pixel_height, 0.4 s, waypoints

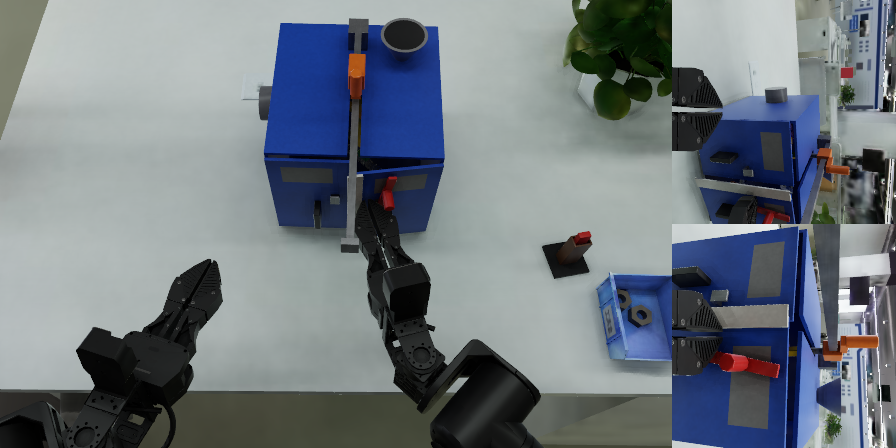R 38 733 401, -25 17 95, 97 1 25, 5. L -179 687 285, 29 26 92, 95 0 -30, 4. Camera 871, -1 89 46, 100 1 0

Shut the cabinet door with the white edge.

R367206138500502500499 L209273184500500500499
